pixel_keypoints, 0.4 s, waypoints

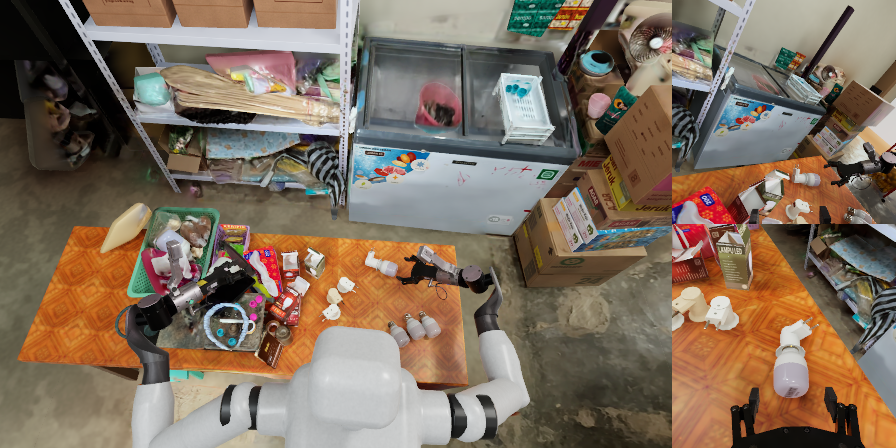R 238 156 1405, -74 -6 67, 42 -81 40, 70. L -279 122 1178, 71 -41 57, 68 19 -71, 65. Camera 1384, 0 -50 -87

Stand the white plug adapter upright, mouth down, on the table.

R584573543550585540561550543 L368594500411568503399558497
